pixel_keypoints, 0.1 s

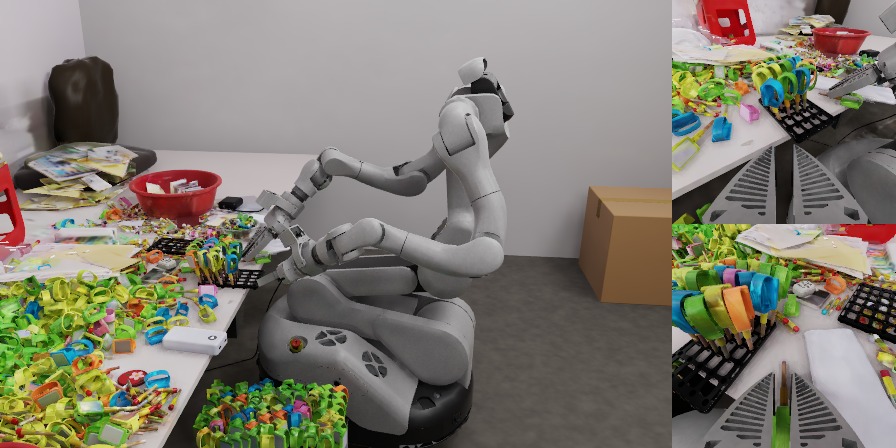R -279 99 2062, -65 76 -1, -39 -31 87, 20. L -196 155 1816, -65 33 69, 63 -27 73, 21. Base. Camera 829, 0 -94 -34

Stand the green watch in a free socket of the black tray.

R435505500412552500409546500 L455565500434581498425586502 B500500500
